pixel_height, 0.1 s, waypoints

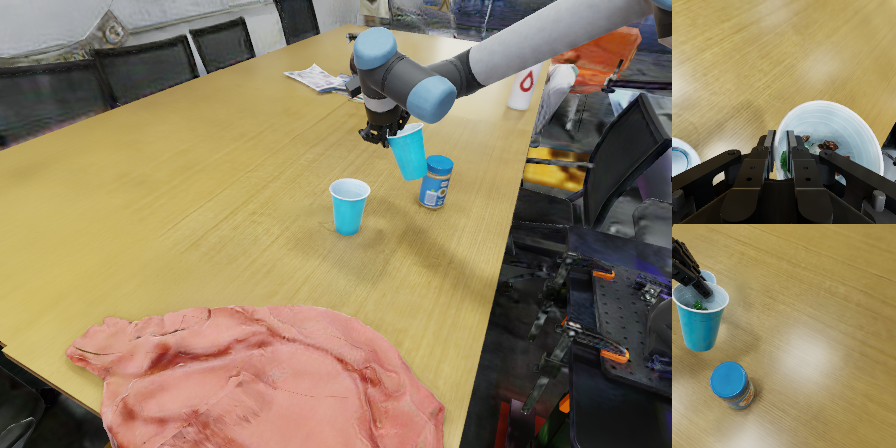R 142 412 900, 24 83 51, 85 -43 31, 11. Camera 628, 3 59 80, 100 -4 0

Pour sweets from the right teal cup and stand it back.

R390181168473463477489
